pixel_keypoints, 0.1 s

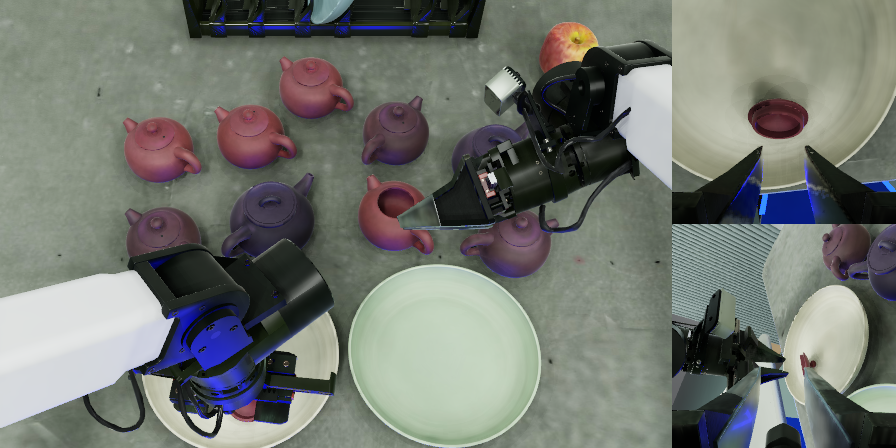R 70 -4 655, -92 36 15, 18 5 98, 26. L -85 163 673, 0 44 90, 99 10 -5, 25. Camera 724, 1 -52 -85

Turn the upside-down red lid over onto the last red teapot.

R705412494574479485576484494 L387708496431762498379753497
